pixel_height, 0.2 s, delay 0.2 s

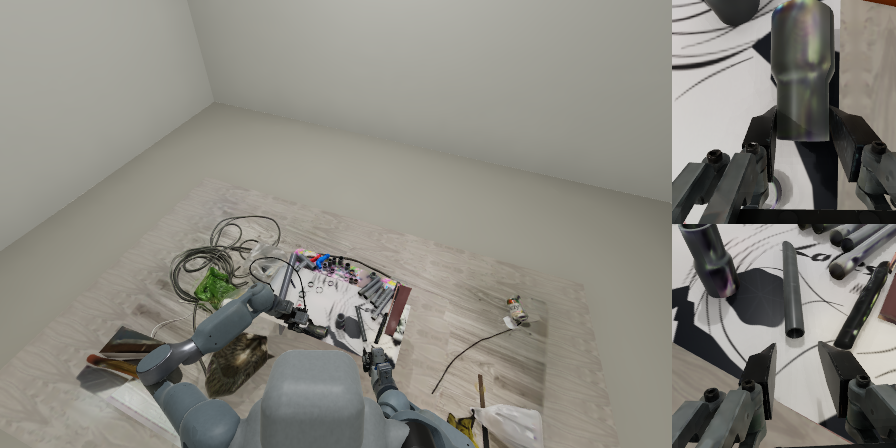R 166 1191 440, -13 58 81, 99 0 16, 31. L -63 1220 528, 60 80 -3, -28 18 -94, 34. Camera 1243, 2 74 68, 100 -3 0

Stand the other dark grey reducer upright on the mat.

R368348051500500500499 L311326046502502501466
